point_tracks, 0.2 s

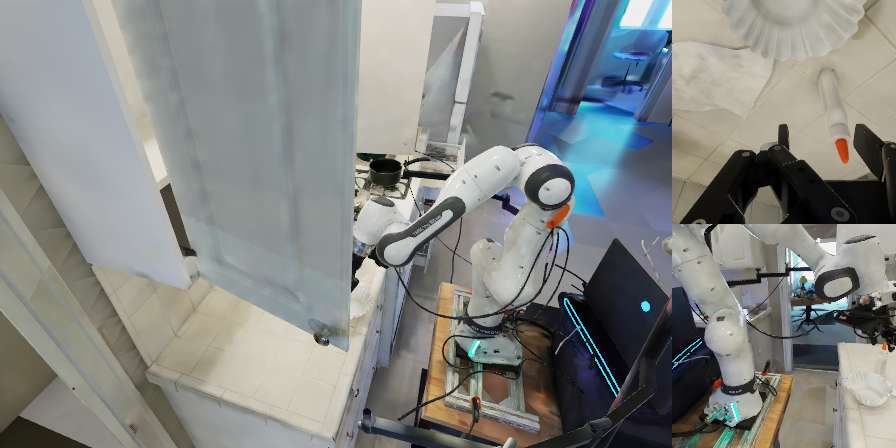R 0 210 1167, -40 80 45, 35 58 -73, 58. Camera 1041, 0 -80 -61
0: (351.3, 260.5, 1.114)
1: (331.9, 279.8, 1.196)
2: (340.1, 296.9, 1.138)

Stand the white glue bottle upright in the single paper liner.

0: (353.3, 263.4, 1.105)
1: (329.3, 285.7, 1.167)
2: (342.2, 302.1, 1.113)
